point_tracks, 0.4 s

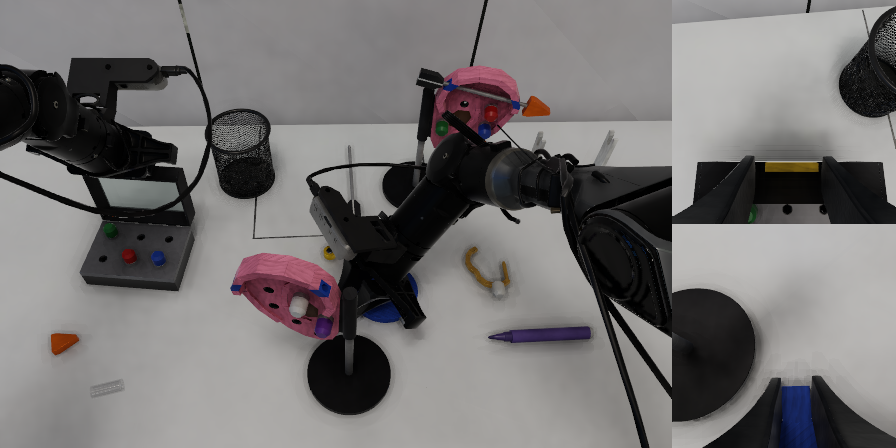R 12 101 697, -55 71 44, -44 -70 56, 18. L -256 -76 701, 6 12 99, 99 8 -7, 42. Camera 623, -1 -62 -78
0: (404.6, 238.6, 0.644)
1: (352.4, 318.3, 0.687)
2: (338.6, 294.5, 0.708)
10: (80.2, 136.1, 0.582)
11: (153.5, 164.5, 0.699)
12: (104.8, 160.9, 0.703)

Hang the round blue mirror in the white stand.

0: (427.7, 210.9, 0.607)
1: (366.8, 288.6, 0.659)
2: (359.8, 275.3, 0.670)
10: (63.5, 128.2, 0.550)
11: (143.7, 157.1, 0.667)
12: (93.2, 153.8, 0.671)
